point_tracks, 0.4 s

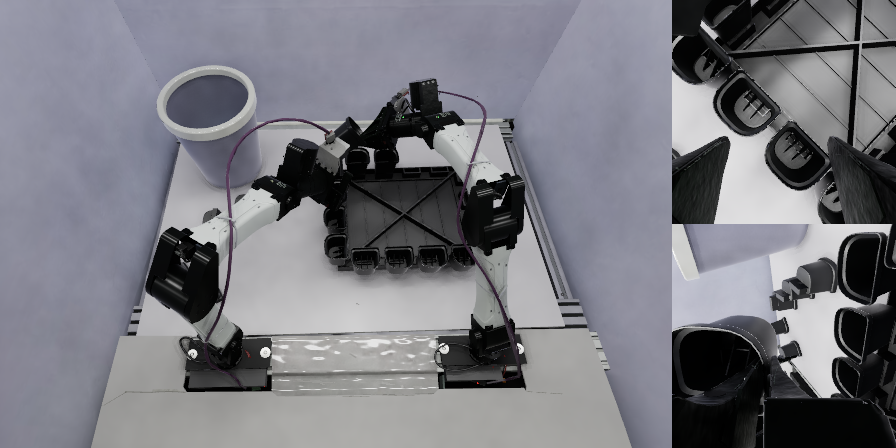R 59 -218 957, -85 -4 53, 43 52 74, 6. L -5 -92 946, 57 -23 79, 74 56 -37, 76. Camera 960, -1 -49 -87
0: (402.3, 136.4, 0.893)
1: (356.9, 136.7, 0.947)
2: (360.7, 143.5, 0.966)
10: (304.2, 196.2, 0.852)
11: (348.0, 198.4, 0.929)
12: (320.7, 178.7, 0.964)

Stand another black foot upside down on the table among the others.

0: (378.6, 141.6, 0.866)
1: (329.0, 146.8, 0.892)
2: (331.2, 153.7, 0.905)
10: (256.7, 209.1, 0.803)
11: (309.9, 183.8, 0.817)
12: (285.1, 172.7, 0.881)
